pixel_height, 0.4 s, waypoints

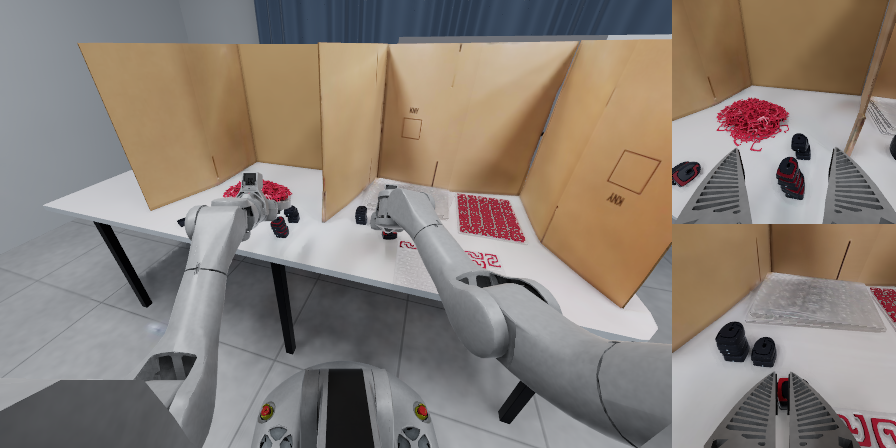R 176 523 794, 14 64 76, 98 -1 -17, 15. L -212 419 759, -2 41 91, 100 1 2, 118. Base. Camera 576, 0 55 84, 100 0 0

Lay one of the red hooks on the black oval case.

R387222087500500501560 L269204157500500500501 B500500500
